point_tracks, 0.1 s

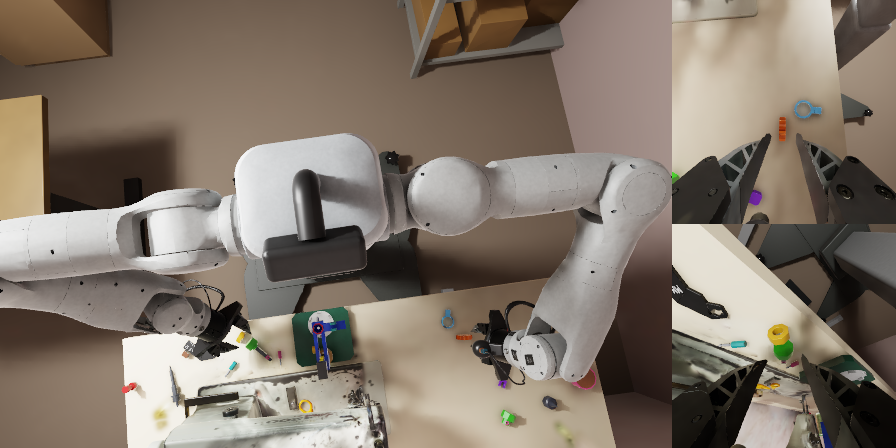R -237 290 971, 41 50 77, 64 -75 15, 49. L 338 285 946, -22 18 96, -5 -98 17, 37. Camera 1047, 0 -16 -99
0: (210.5, 325.2, 0.879)
1: (232.4, 350.5, 0.966)
2: (251.1, 328.5, 0.976)
10: (505.0, 346.3, 0.831)
11: (472.3, 328.3, 0.951)
12: (475.0, 352.4, 0.942)

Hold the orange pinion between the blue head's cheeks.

0: (210.4, 325.3, 0.879)
1: (232.3, 350.5, 0.966)
2: (251.1, 328.5, 0.976)
10: (498.7, 345.1, 0.849)
11: (467.4, 327.1, 0.969)
12: (469.9, 351.0, 0.959)
